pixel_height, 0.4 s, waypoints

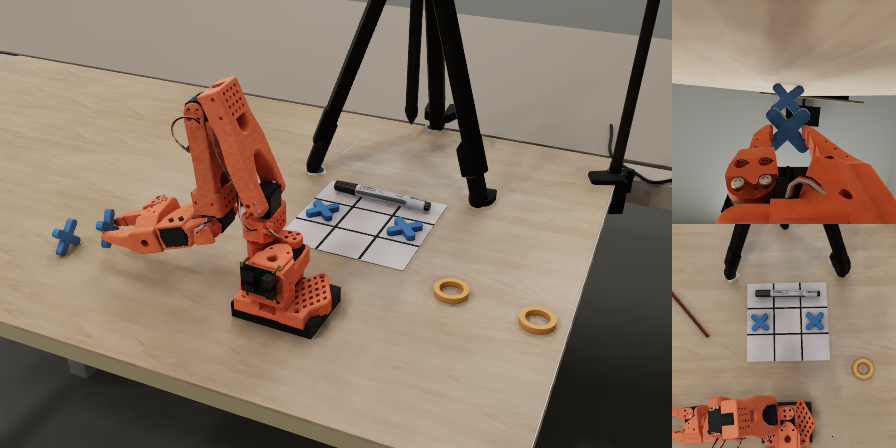R -268 517 856, -90 30 32, -31 9 -95, 24. Camera 565, 0 51 86, 100 0 0

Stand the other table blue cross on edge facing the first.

R116240029493502505488
